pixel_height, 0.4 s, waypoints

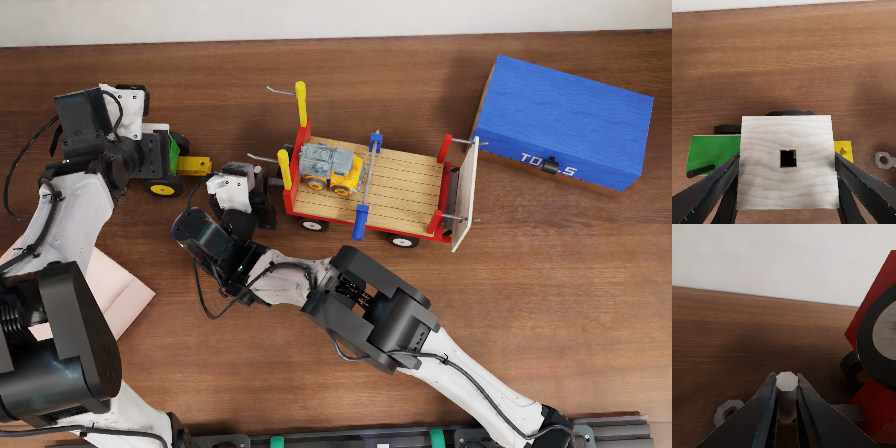R -126 846 420, 24 16 96, 96 -20 -21, 14. L -297 778 435, 2 77 64, 100 0 -3, 61. Camera 898, 0 93 36, 100 0 0

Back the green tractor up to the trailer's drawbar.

R260172056501498511495 L163147120500507500495
